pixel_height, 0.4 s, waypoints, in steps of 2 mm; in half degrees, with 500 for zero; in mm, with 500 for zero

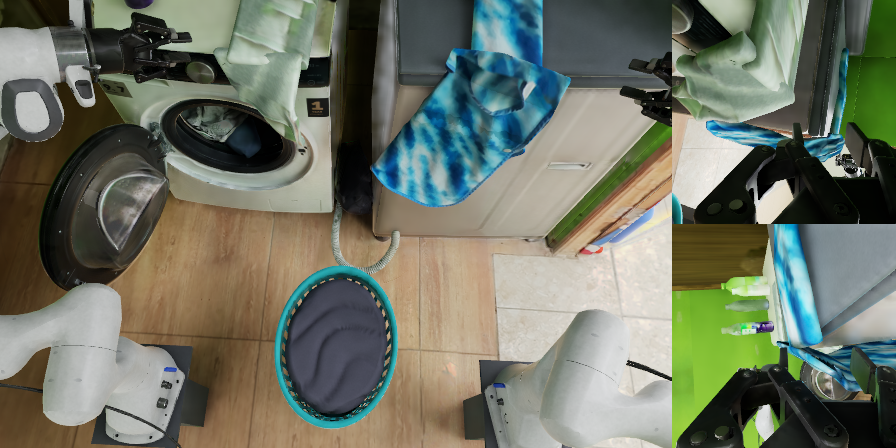R 513 707 595, -80 25 55, 19 97 -17, 57. L -286 723 685, 85 34 39, 31 -94 15, 42. Camera 1693, 0 91 41, 100 0 0

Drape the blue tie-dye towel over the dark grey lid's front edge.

R630078493501500501499 L184047485500500500499
